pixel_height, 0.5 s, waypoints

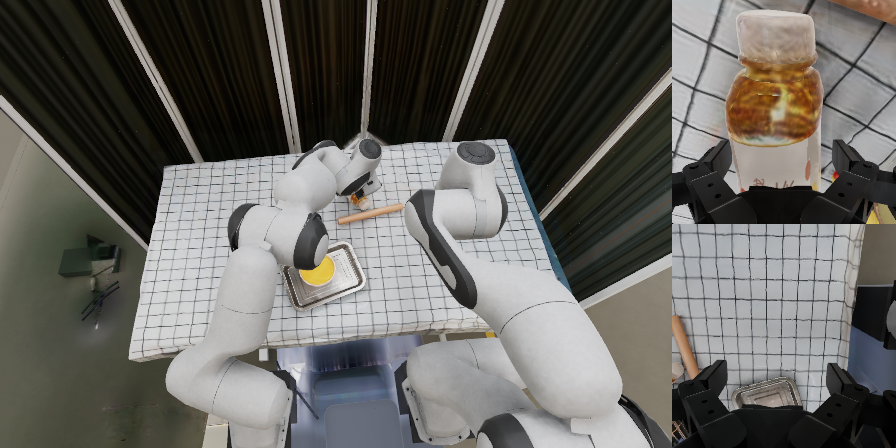R 238 862 435, -2 100 -1, 4 -1 -100, 85. L 33 1143 772, -15 96 24, -85 0 -53, 85. Camera 1167, -2 88 48, 100 2 0

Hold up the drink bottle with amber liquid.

L351188024500500499500
